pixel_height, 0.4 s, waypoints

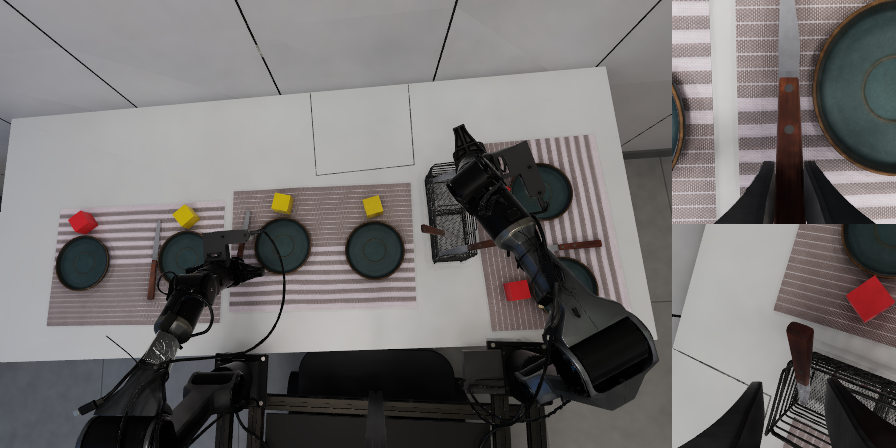R 197 769 263, 23 87 43, 37 33 -87, 33. L -312 895 84, -1 96 28, 100 0 1, 15. Camera 979, -9 98 19, 100 9 0

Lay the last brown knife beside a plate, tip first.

R477164182490504498501 L241271047500501501495
